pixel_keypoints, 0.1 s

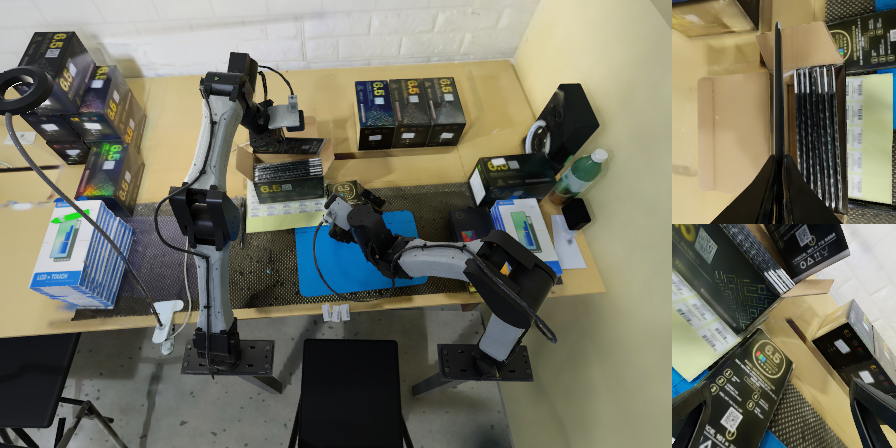R 31 -50 964, -30 -58 76, 59 -74 -33, 98. L -136 -213 949, 39 18 90, 11 96 -24, 7. Camera 948, 0 -47 -89

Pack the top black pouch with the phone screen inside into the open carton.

R528502506496486506536443523 L415342515445381508445371508
